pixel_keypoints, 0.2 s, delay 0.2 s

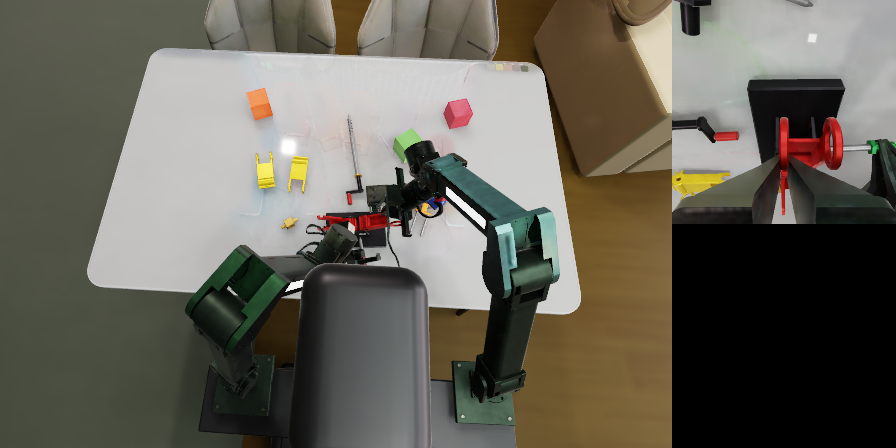R 122 -28 915, -46 32 83, 3 94 -35, 5. L 66 102 922, 53 8 85, -84 22 50, 10. Camera 949, -1 -34 -94

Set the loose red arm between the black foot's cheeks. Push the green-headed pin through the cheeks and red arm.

R577457515547481512548489515 L501562500523561497529559503
